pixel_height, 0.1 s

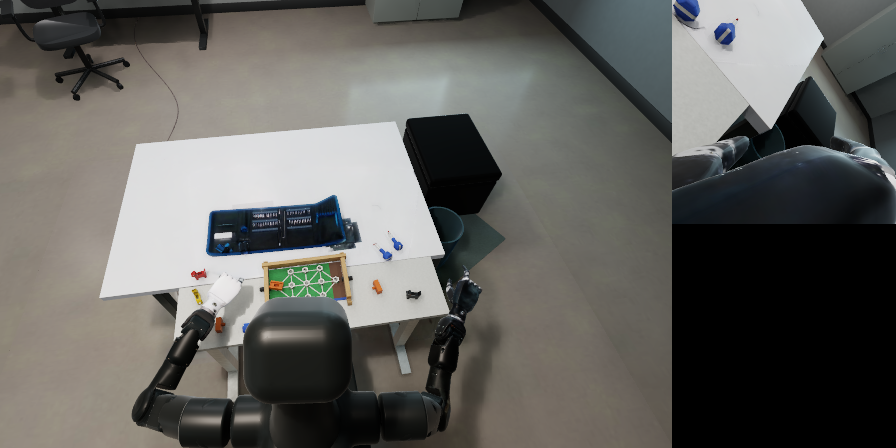R 435 1098 551, -16 36 92, 54 -75 38, 60, tips -34 77 169, -36 154 179, -33 94 115, -52 94 112, -70 99 108. L -336 1155 526, 0 84 54, 59 -44 68, 40, tips 3 87 165, 5 148 178, 14 99 111, 32 102 111, 50 107 111. Camera 1237, 1 82 57, 100 -2 0

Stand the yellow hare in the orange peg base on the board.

R456275139500500500505t500501500i500500500 L214292078503513521505t500500500i500499500l500500500
